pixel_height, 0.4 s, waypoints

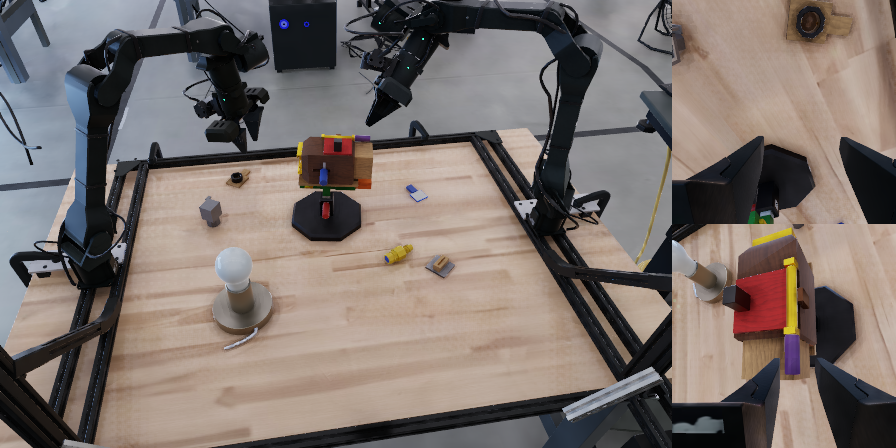R 70 499 833, -55 77 -33, 1 40 92, 22. L -195 587 888, 18 98 -3, 33 -3 94, 47. Camera 726, 0 69 73, 100 0 0

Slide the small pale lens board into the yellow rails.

R371121227500500500501 L233159068504510520501
